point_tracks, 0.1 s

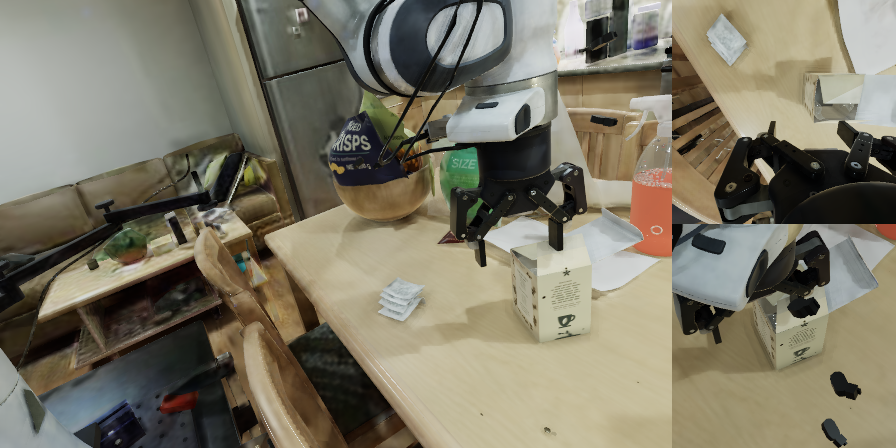R 228 41 486, 23 89 39, 97 -22 -7, 88. Camera 416, -23 -89 -39
0: (512.7, 165.2, 0.439)
1: (475.1, 265.8, 0.489)
2: (561.9, 246.9, 0.482)

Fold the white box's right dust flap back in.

0: (516.9, 176.8, 0.459)
1: (480.8, 272.7, 0.508)
2: (564.0, 254.4, 0.501)
